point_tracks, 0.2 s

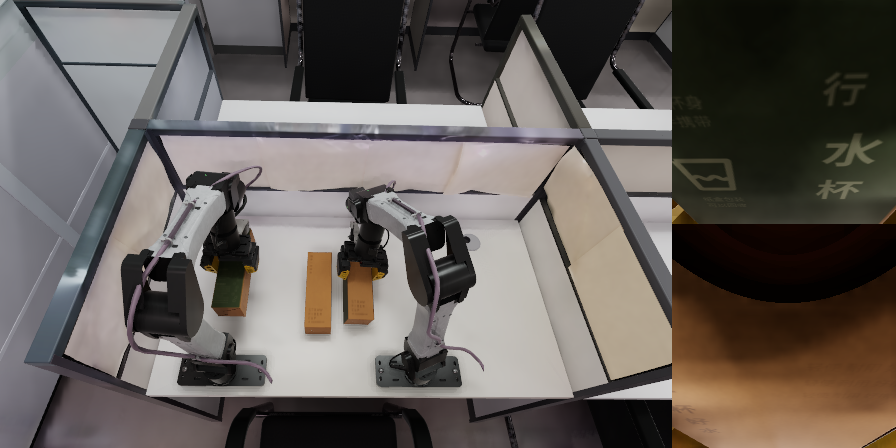R 59 132 941, -16 77 61, 98 8 16, 66. L -242 105 860, -3 73 69, 100 2 2, 66. Camera 931, 3 -54 -84
0: (368.9, 240.6, 0.868)
1: (342.6, 274.4, 0.934)
2: (374.8, 276.2, 0.948)
10: (224.3, 232.2, 0.778)
11: (251.6, 268.7, 0.861)
12: (215.2, 268.1, 0.859)

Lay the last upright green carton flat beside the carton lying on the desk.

0: (367.3, 245.5, 0.872)
1: (339.3, 280.4, 0.927)
2: (369.9, 283.8, 0.944)
10: (224.3, 232.2, 0.778)
11: (250.8, 268.6, 0.861)
12: (215.9, 268.1, 0.859)
